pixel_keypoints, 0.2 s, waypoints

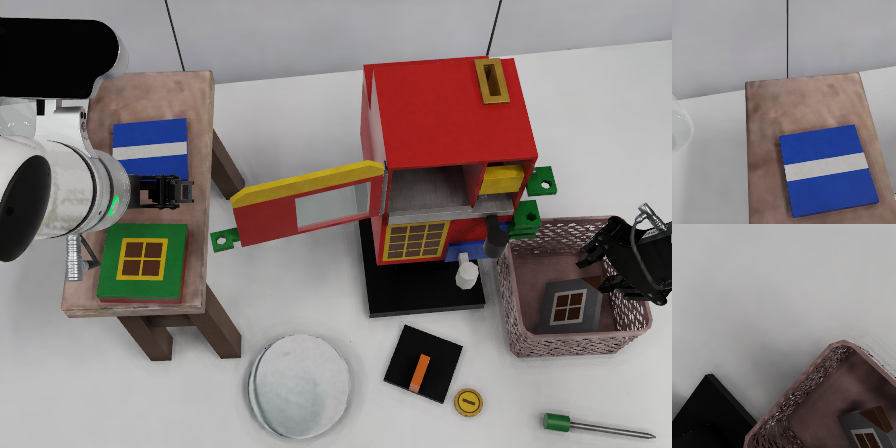R 263 46 780, -27 22 94, 68 73 3, 28. L -169 -28 682, 1 -4 100, 100 1 -1, 24. Camera 834, 0 -47 -88

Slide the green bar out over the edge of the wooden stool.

R853523480753530483789589483 L262452500328452500283451500
